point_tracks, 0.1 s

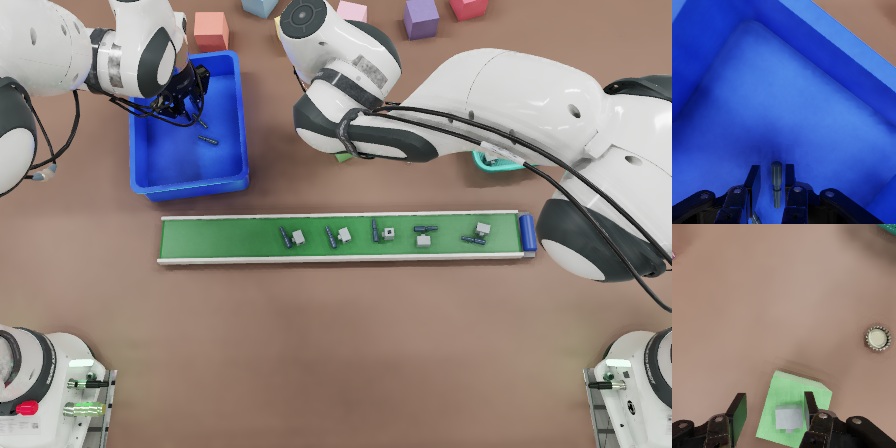R 17 -214 1084, 17 19 97, 69 68 -25, 49. L -302 -237 1158, 1 34 94, 71 -67 23, 22. Camera 1038, -2 -34 -94
0: (333.9, 89.0, 0.967)
1: (332.7, 103.7, 1.092)
2: (357.0, 126.0, 1.075)
10: (175.5, 76.9, 1.045)
11: (199.7, 104.5, 1.163)
12: (184.3, 116.9, 1.153)

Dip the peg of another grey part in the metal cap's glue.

0: (359.2, 77.6, 0.965)
1: (336.6, 109.9, 1.078)
2: (361.4, 132.1, 1.061)
10: (175.5, 76.9, 1.045)
11: (199.8, 104.5, 1.163)
12: (184.2, 117.0, 1.153)
